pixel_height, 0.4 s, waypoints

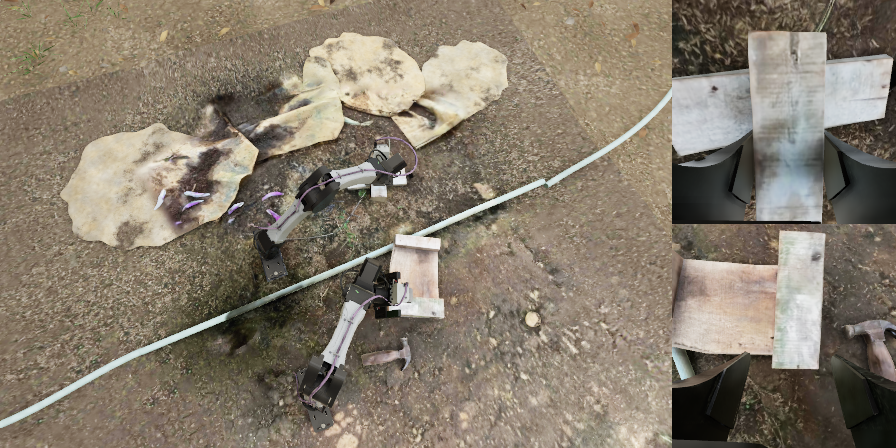R 196 1206 156, 82 57 -6, -5 -3 -100, 87. L 173 1331 662, 6 83 55, 100 -6 -2, 60. Camera 1512, 0 94 33, 100 0 0

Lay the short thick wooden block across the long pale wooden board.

R396302305497503497500 L377172204513493499459
